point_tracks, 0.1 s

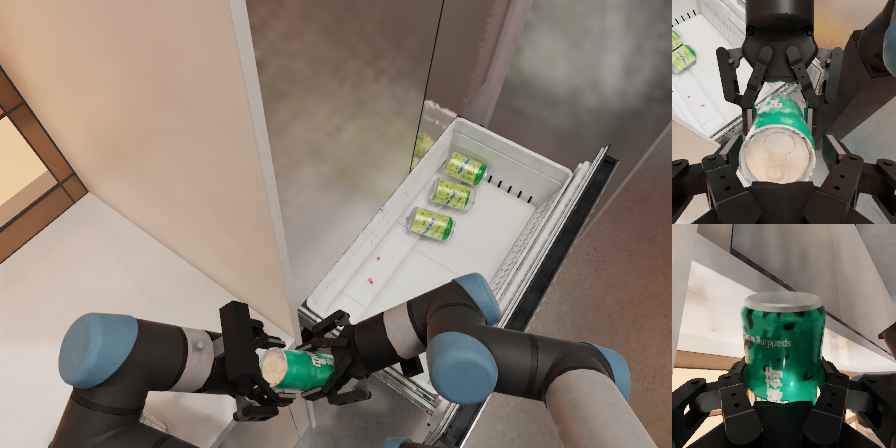R -45 229 770, -84 44 31, 24 82 -53, 56. L -79 214 723, 60 30 74, 24 82 -53, 70. Camera 1152, 0 -54 -84
0: (374.4, 343.8, 0.732)
1: (302.3, 349.2, 0.789)
2: (312.3, 396.9, 0.750)
10: (217.2, 363.2, 0.634)
11: (287.3, 402.4, 0.699)
12: (276.1, 342.1, 0.747)

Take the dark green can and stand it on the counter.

0: (374.4, 343.8, 0.732)
1: (303.9, 356.9, 0.783)
2: (310.6, 388.6, 0.756)
10: (221.7, 363.7, 0.641)
11: (289.9, 398.5, 0.709)
12: (279.8, 346.1, 0.750)
